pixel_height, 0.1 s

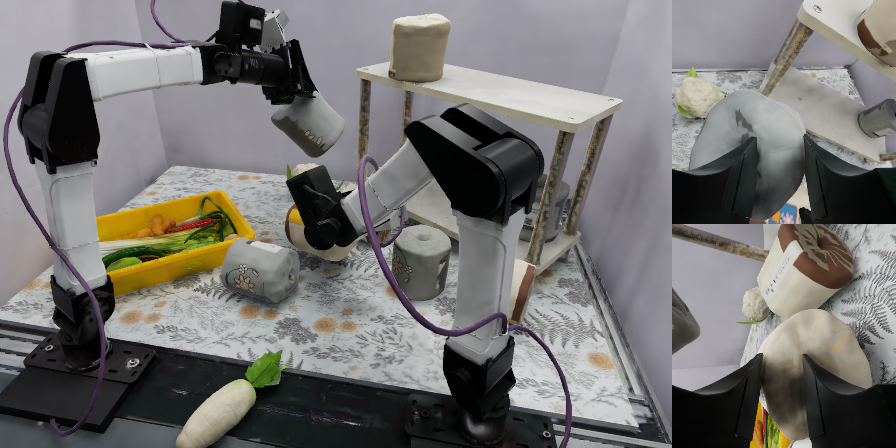R 9 460 801, 34 29 89, 28 88 -39, 36. L -59 264 952, 58 28 77, 80 -38 -46, 37. Camera 597, 0 52 86, 100 0 0

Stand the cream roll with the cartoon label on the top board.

R341204159507503506464 L333093339521528510463
